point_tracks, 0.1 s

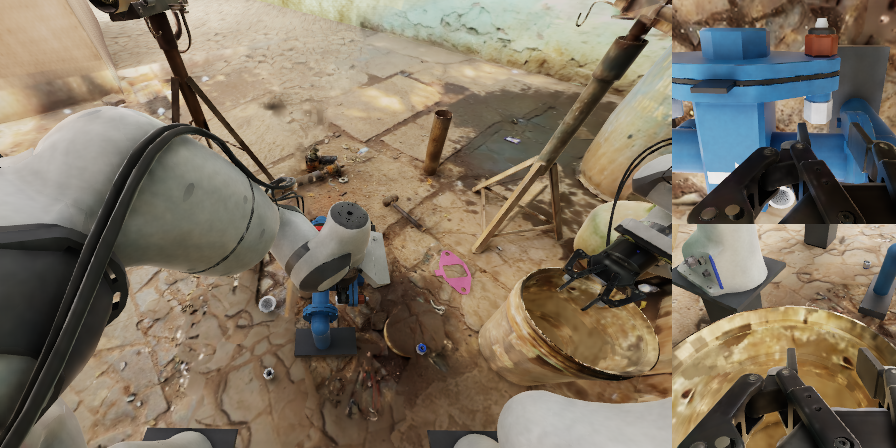R 542 167 583, -75 65 11, -50 -66 56, 50. L 14 187 725, -3 60 80, 3 80 -60, 36. Camera 919, -1 -64 -76
0: (619.6, 263.6, 0.570)
1: (590.1, 310.2, 0.563)
2: (558.7, 284.9, 0.603)
10: (343.1, 271.0, 0.629)
11: (341.3, 299.7, 0.708)
12: (340.5, 280.8, 0.742)

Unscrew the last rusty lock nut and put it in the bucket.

0: (613.6, 257.5, 0.578)
1: (585.4, 303.7, 0.568)
2: (554.1, 279.4, 0.609)
10: (342.9, 271.2, 0.628)
11: (341.2, 300.0, 0.708)
12: (340.4, 280.9, 0.741)
